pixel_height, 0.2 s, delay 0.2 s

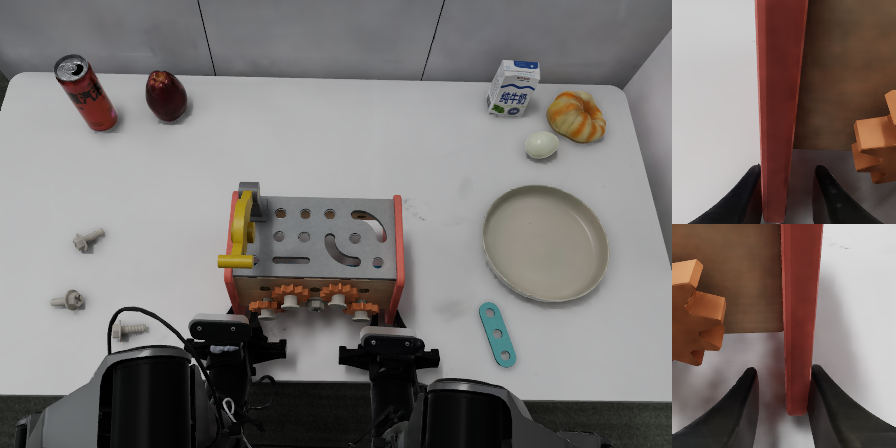R 99 826 214, 2 44 90, 100 1 -3, 24. L -120 826 221, 4 51 86, 100 -5 -1, 24. Camera 851, 2 91 41, 100 -3 0

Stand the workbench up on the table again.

R374343054496497524501 L248339046490514489501
